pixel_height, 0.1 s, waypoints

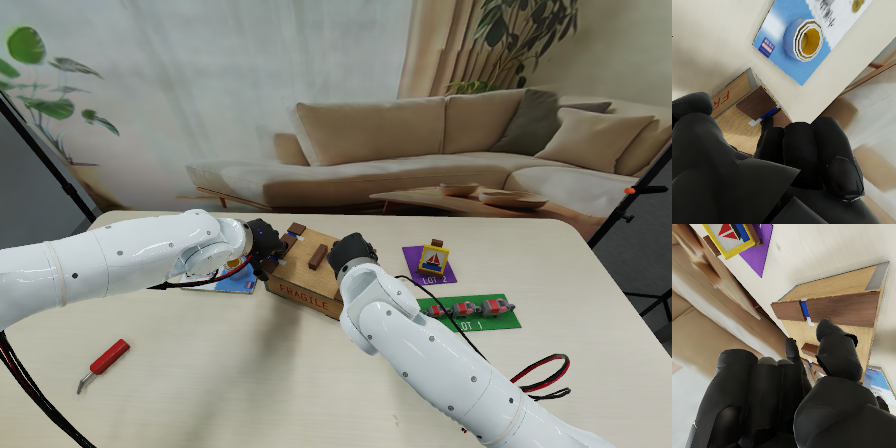R 36 544 421, -2 96 28, 7 28 -96, 39, tips -12 -129 195, -10 -175 193, -20 -127 109, -5 -129 101, 11 -125 93. L -181 587 466, 3 99 -11, 18 10 98, 64, tips -44 96 193, -40 170 192, -33 122 110, -15 126 104, -3 128 97. Camera 704, -1 70 72, 100 1 0

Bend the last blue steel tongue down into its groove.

R360275163500500500503t501500500i500501500m500500500r500500500l500500500 L261260136501500500502t500500500i500500500m500500500
